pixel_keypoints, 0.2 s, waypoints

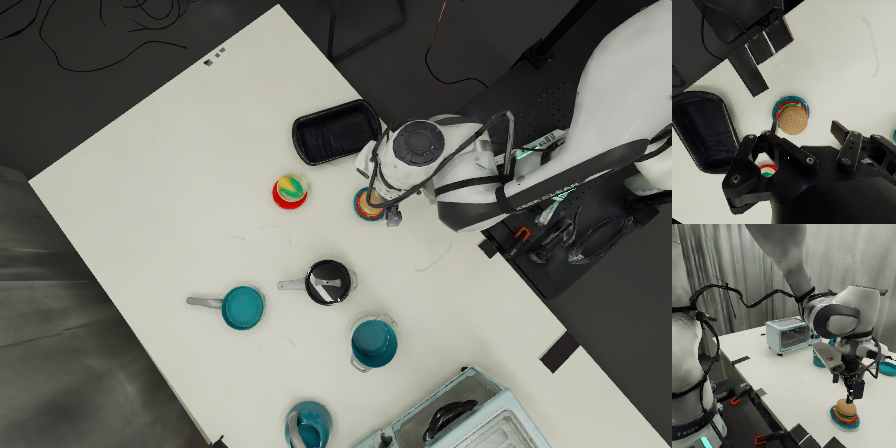R 119 -60 774, 1 15 99, 15 98 -15, 88. Camera 869, 0 -14 -99

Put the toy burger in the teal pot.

R544444516535432513541493515
